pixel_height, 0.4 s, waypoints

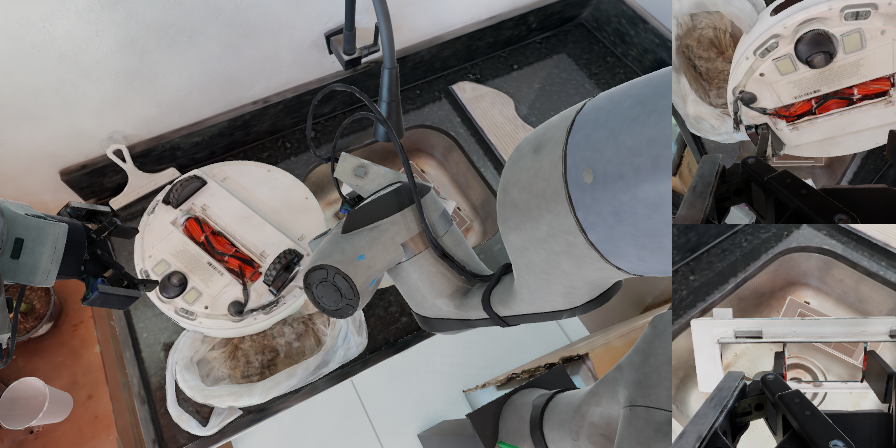R 98 675 370, 31 66 69, 92 -2 -40, 63. L -275 575 222, 42 88 23, -49 0 87, 88. Camera 947, 0 90 44, 100 0 0

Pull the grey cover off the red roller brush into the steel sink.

R400218207487487500461 L146258370500500500501
